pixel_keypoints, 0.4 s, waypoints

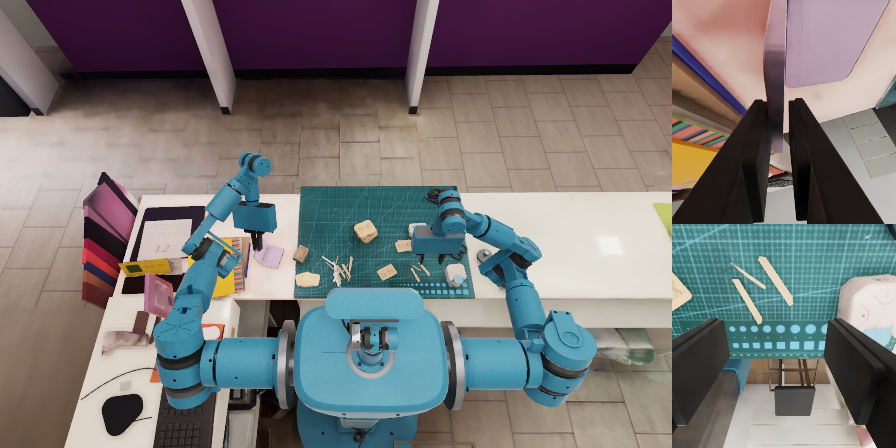R 302 114 1280, 2 59 80, 100 -1 -3, 53. L -266 76 1366, 2 91 41, 95 11 -29, 9. Camera 1284, -3 -49 -87

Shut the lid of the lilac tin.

R601521500581553500606553500 L432488494430535500425534495
